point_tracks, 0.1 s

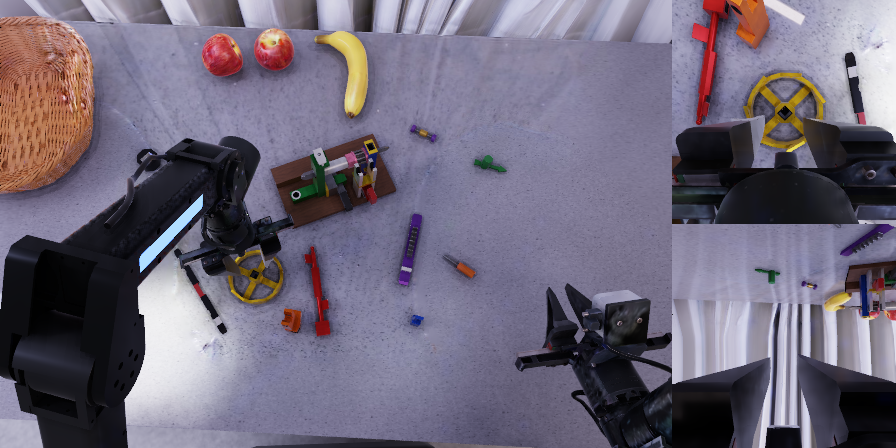R 280 89 579, -12 -72 69, -99 12 -5, 21. L -135 68 745, 10 55 83, -93 34 -11, 41. Camera 766, 0 -34 -94
0: (612.3, 388.3, 0.497)
1: (577.1, 293.7, 0.580)
2: (545.1, 298.1, 0.578)
10: (229.6, 225.3, 0.646)
11: (233.2, 273.1, 0.742)
12: (269.5, 259.8, 0.749)

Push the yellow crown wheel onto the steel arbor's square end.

0: (612.4, 388.3, 0.497)
1: (576.7, 293.8, 0.580)
2: (545.5, 298.0, 0.578)
10: (232.9, 229.5, 0.660)
11: (236.0, 275.4, 0.756)
12: (272.1, 262.0, 0.763)
